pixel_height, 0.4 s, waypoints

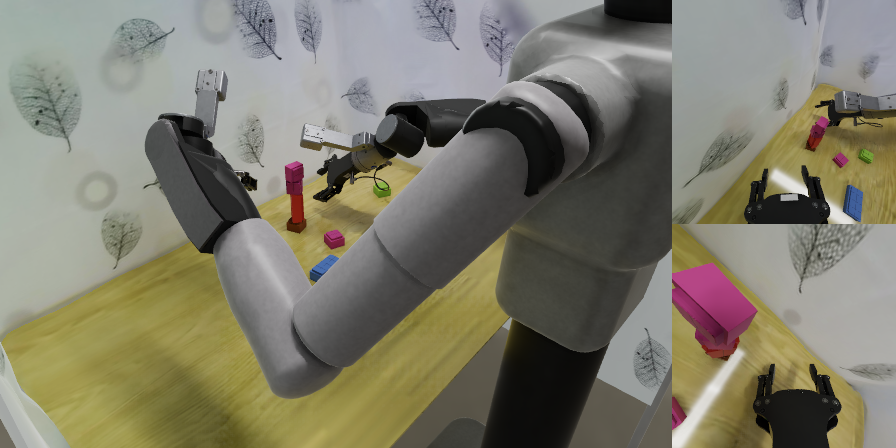R -34 577 1060, -59 66 46, 12 -50 86, 58. L -191 467 850, 5 65 76, 100 0 -6, 58. Camera 632, 0 54 84, 100 0 0

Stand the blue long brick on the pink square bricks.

R319176061491491478499 L231186165500500500501
